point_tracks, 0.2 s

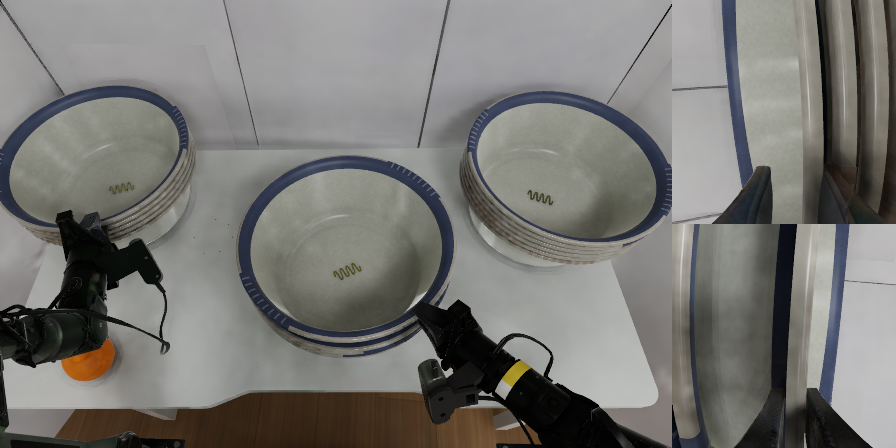R 124 128 613, -59 -45 67, -22 -71 -67, 7. L -409 0 722, -31 -64 71, 9 72 69, 20. Camera 804, -1 -51 -86
0: (491.3, 369.4, 0.533)
1: (422.7, 318.1, 0.622)
2: (421.1, 307.4, 0.604)
10: (88.8, 274.8, 0.637)
11: (101.5, 232.3, 0.736)
12: (90.2, 215.6, 0.709)

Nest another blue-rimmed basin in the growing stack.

0: (489.9, 370.9, 0.540)
1: (423.1, 321.5, 0.631)
2: (421.3, 313.4, 0.618)
10: (88.4, 273.5, 0.638)
11: (100.7, 230.3, 0.735)
12: (89.7, 214.1, 0.709)
